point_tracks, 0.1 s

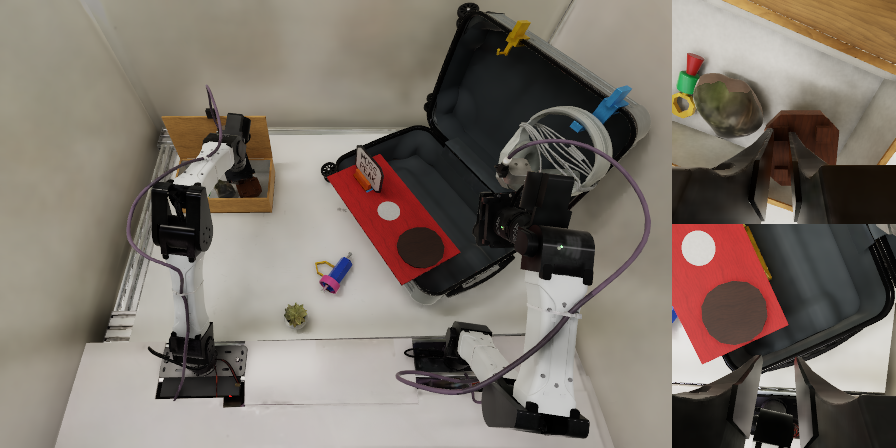R 303 10 750, -5 -24 97, 100 -4 4, 29. L -287 -133 1095, -25 5 97, 91 -32 25, 13. Camera 950, 2 -52 -86
0: (514.9, 246.2, 0.634)
1: (472.4, 229.2, 0.749)
2: (496.1, 228.3, 0.751)
10: (239.6, 171.9, 0.979)
11: (245.0, 177.7, 1.100)
12: (234.3, 180.9, 1.091)

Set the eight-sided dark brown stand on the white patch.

0: (514.9, 246.1, 0.634)
1: (472.3, 229.1, 0.749)
2: (496.4, 228.2, 0.751)
10: (237.6, 165.9, 0.956)
11: (241.6, 170.4, 1.075)
12: (234.9, 172.5, 1.070)
